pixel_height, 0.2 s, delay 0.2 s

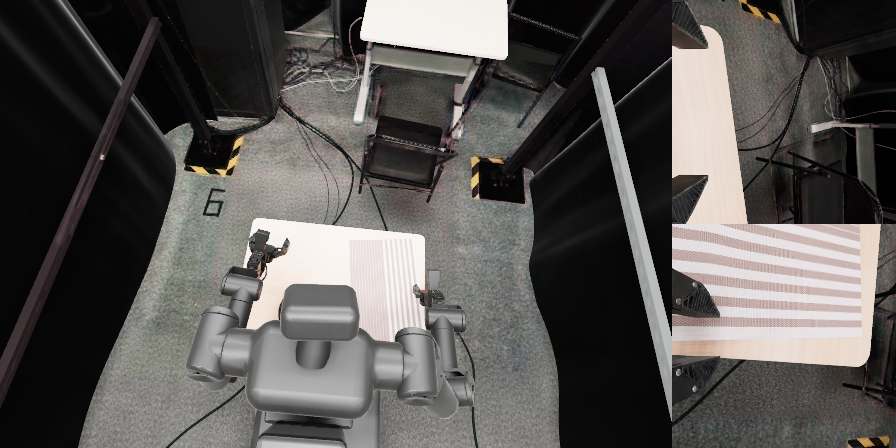R 398 1516 359, 0 86 51, 100 0 1, 38. L -225 1391 548, 19 58 79, 97 2 -25, 108. Camera 1548, 2 92 39, 100 -2 0

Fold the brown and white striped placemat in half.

R422288018500500501499
